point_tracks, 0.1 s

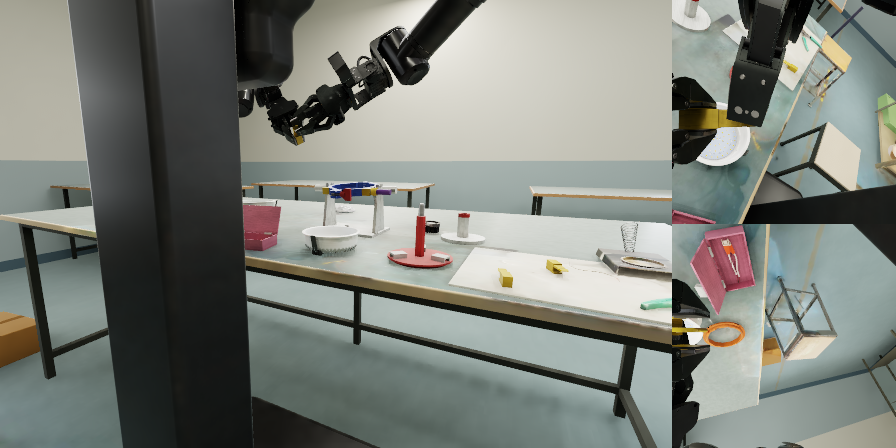R -95 -246 839, -86 50 13, -45 -85 27, 23. L -101 -228 881, 45 76 -47, -89 45 -12, 16. Camera 212, 0 -98 -18
0: (339.3, 99.9, 0.823)
1: (302.0, 132.7, 0.833)
2: (294.8, 119.5, 0.845)
10: (281.1, 110.3, 0.937)
11: (291.8, 140.4, 0.878)
12: (303.9, 134.8, 0.883)

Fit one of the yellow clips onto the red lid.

0: (343.4, 97.6, 0.821)
1: (306.1, 130.7, 0.831)
2: (298.6, 117.1, 0.843)
10: (281.0, 110.3, 0.937)
11: (294.4, 139.2, 0.879)
12: (301.3, 136.0, 0.882)
